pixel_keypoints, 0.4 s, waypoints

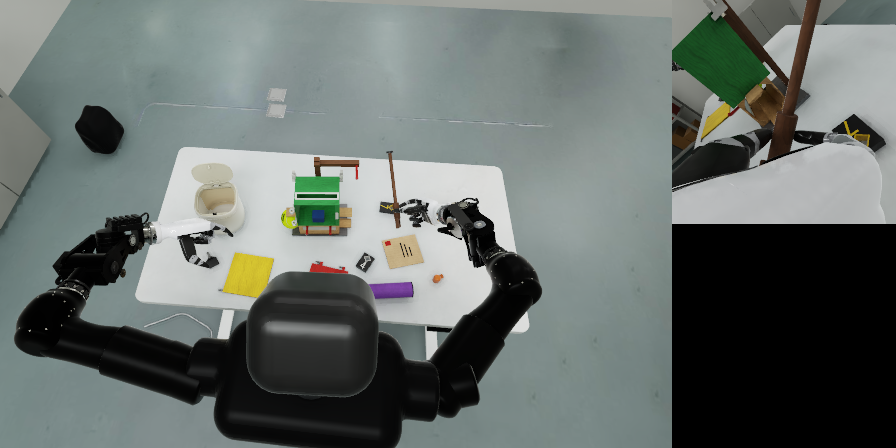R 186 -47 1200, -92 -7 37, 37 -36 85, 16, tips -25 136 200, -33 172 214, -39 127 163, -60 130 156, -82 134 150. L -315 74 1029, 67 69 28, 52 -70 48, 91, tips 26 92 187, 23 213 189, 37 127 148, 58 132 141, 79 136 135. Camera 1099, -1 -47 -88

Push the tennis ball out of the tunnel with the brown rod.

R591498499553475490554474480t500500500i500500500
